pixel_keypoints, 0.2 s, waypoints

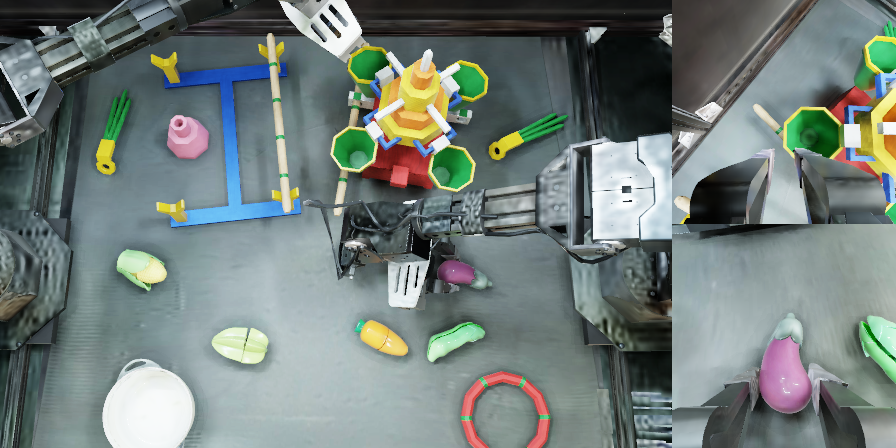R 173 72 901, 64 30 70, -17 95 -25, 35. L 11 -258 832, 43 4 90, 58 75 -31, 13. Camera 908, 0 -26 -97

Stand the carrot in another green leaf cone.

R571541499618562495616582504 L466171500514229501502208499
